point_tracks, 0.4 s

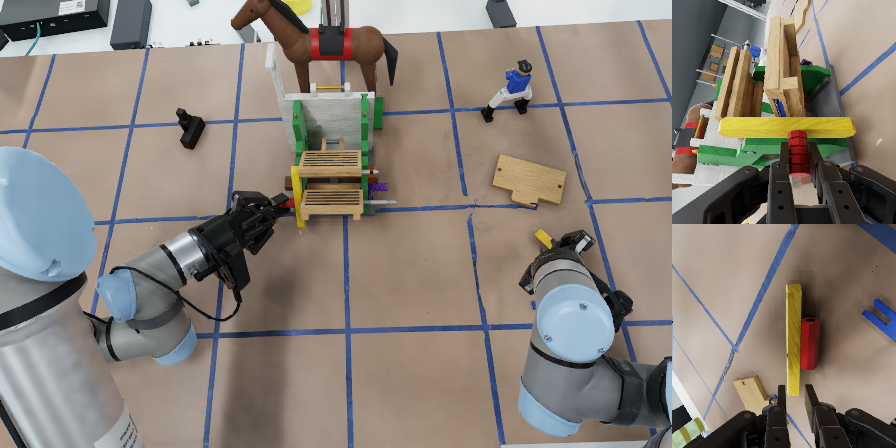R 381 45 765, 36 -23 90, -58 70 41, 19. L -99 -35 788, 74 -46 49, 4 76 65, 20. Camera 791, -5 -40 -91
0: (558.3, 272.0, 0.656)
1: (560.1, 242.0, 0.757)
2: (542.6, 257.1, 0.773)
10: (224.7, 236.0, 0.729)
11: (282.8, 213.0, 0.801)
12: (280.1, 195.9, 0.775)

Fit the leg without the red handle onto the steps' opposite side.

0: (557.3, 268.0, 0.672)
1: (559.0, 239.5, 0.773)
2: (541.6, 254.5, 0.789)
10: (224.8, 236.0, 0.729)
11: (282.2, 208.9, 0.795)
12: (280.9, 200.3, 0.782)
